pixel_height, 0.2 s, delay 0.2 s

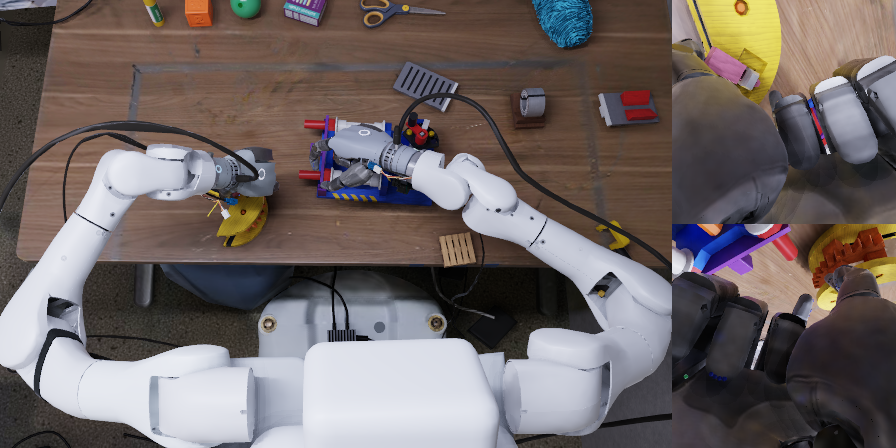R -28 1125 442, -47 86 -20, 38 0 -93, 29, tips -57 -149 229, -55 -185 229, -25 -142 130, -7 -151 124, 12 -154 121. L -183 1175 443, -35 85 40, 90 19 38, 73, tips -62 124 229, -64 211 228, -20 146 129, -1 148 123, 18 153 118. Camera 1279, 0 96 29, 100 0 0

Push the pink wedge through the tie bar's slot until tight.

R321176154500500500503t500499500i500500500 L245186102500500500492t501504500i501498500
